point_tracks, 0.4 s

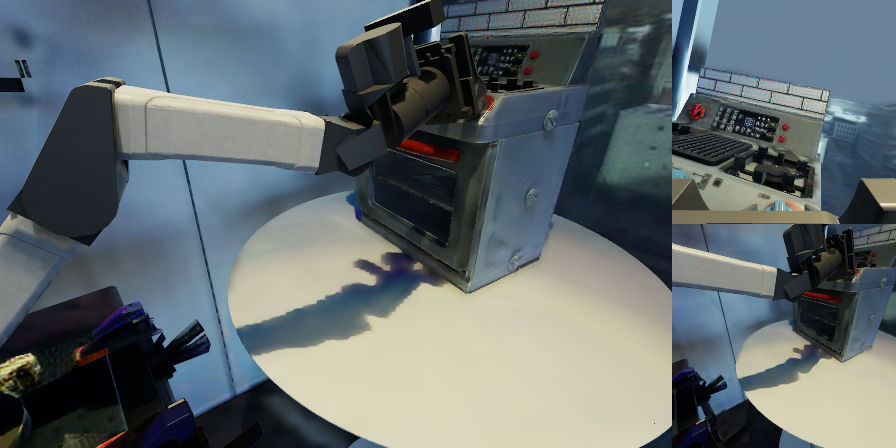R 194 -192 510, 64 -60 48, 67 13 -73, 41. Camera 434, -2 -89 -46
0: (425.6, 132.1, 0.453)
1: (449.1, 96.7, 0.533)
2: (488.3, 90.8, 0.488)

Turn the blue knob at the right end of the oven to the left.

0: (421.3, 130.7, 0.447)
1: (436.8, 98.9, 0.541)
2: (497.6, 90.3, 0.472)
